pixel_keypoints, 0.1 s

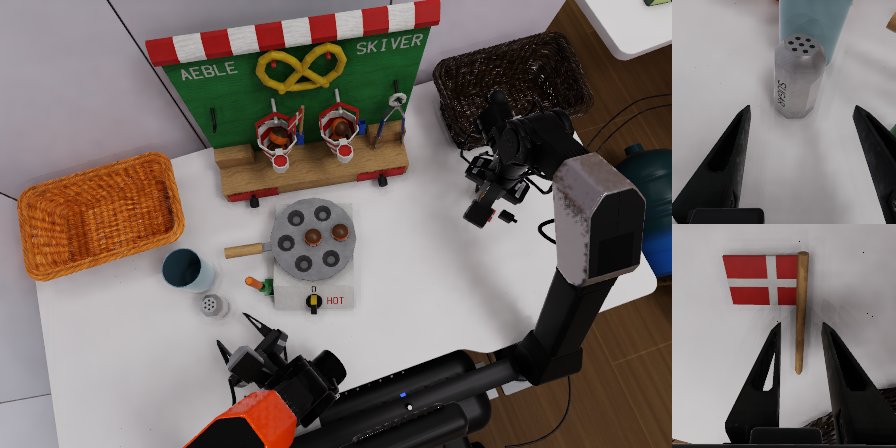R 315 -70 871, 1 28 96, -84 -52 16, 24. L -182 198 760, -71 -56 42, 67 -72 17, 63. Camera 845, 0 -27 -96

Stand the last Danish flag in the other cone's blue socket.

R669417509658461507638443508 L444731500418633501384689499
